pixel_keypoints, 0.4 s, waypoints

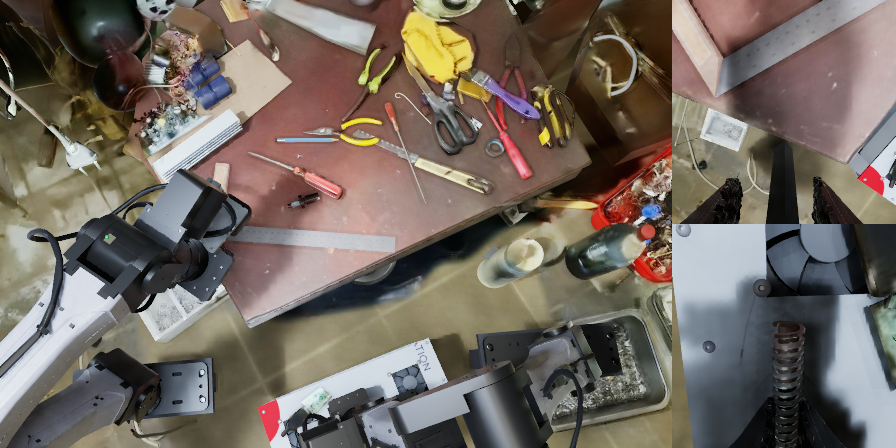R 21 347 980, -16 30 94, -36 -90 23, 13. L -175 50 786, 11 8 99, 83 54 -14, 36. Camera 898, 0 -25 -97

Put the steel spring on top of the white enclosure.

R524801499513807500508790497 L343549502393569502359533502
